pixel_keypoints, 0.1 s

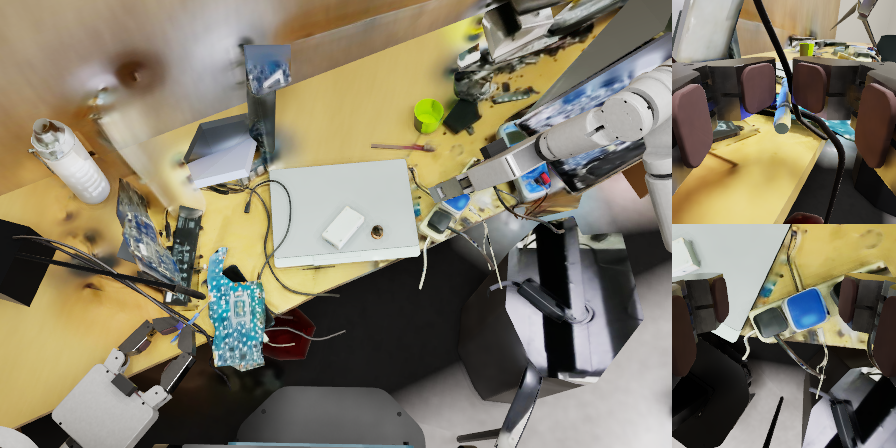R 248 -87 1188, -29 12 95, 86 -41 31, 101. L -299 199 1175, 60 -73 31, 80 56 -22, 13. Camera 1241, 0 -37 -93

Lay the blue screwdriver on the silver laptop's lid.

R654418500 L315713503362648502352635501
